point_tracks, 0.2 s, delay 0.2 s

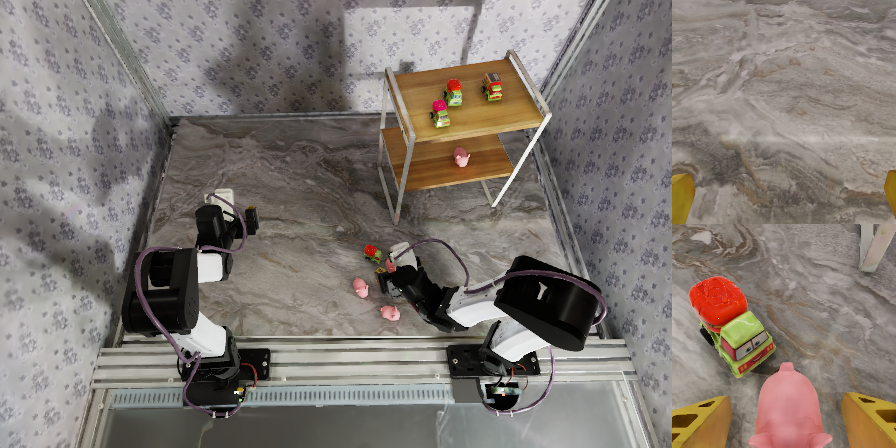R 145 110 1003, -30 -37 88, 92 -36 16, 57. L -278 -34 1039, -4 -53 84, 100 -5 2, 93. Camera 951, -2 -48 -88
0: (415.3, 291.4, 0.897)
1: (379.1, 272.7, 0.996)
2: (406.1, 261.2, 1.009)
10: (222.2, 236.4, 0.938)
11: (252.7, 210.0, 1.040)
12: (210.0, 212.1, 1.038)

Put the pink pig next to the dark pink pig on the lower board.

0: (414.8, 291.1, 0.897)
1: (378.2, 272.7, 0.995)
2: (405.4, 260.9, 1.008)
